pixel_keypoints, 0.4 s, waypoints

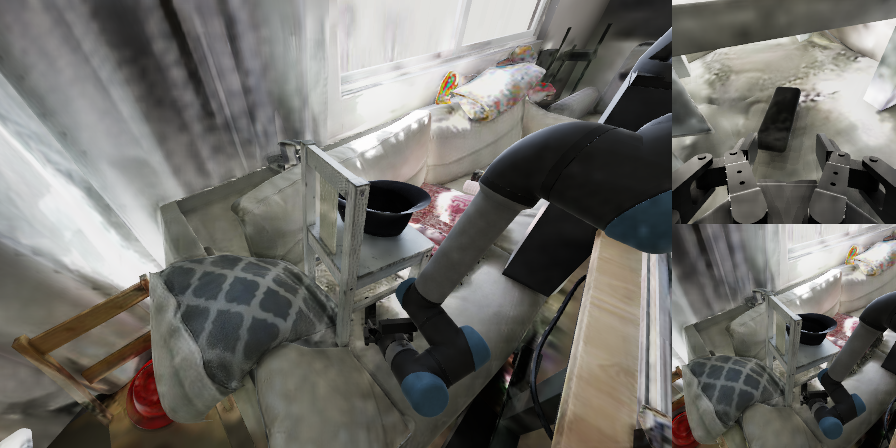R 133 304 748, -14 -7 99, 99 -2 13, 53. Camera 822, -6 -73 -68

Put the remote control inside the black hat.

R550681528527650525547648523
